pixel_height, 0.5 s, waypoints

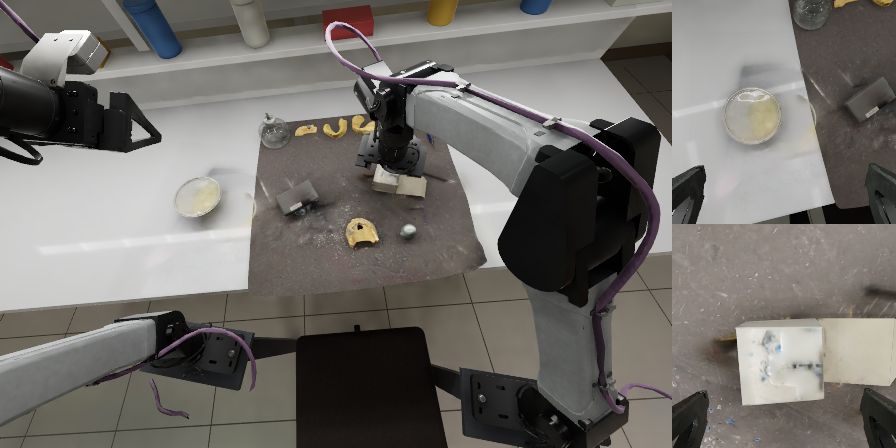R 89 483 361, 6 97 23, 96 0 -28, 85. L -324 253 269, 8 88 47, 99 -1 -15, 90. Camera 557, -6 91 42, 100 7 0

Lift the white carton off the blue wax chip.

R385178022500499498499
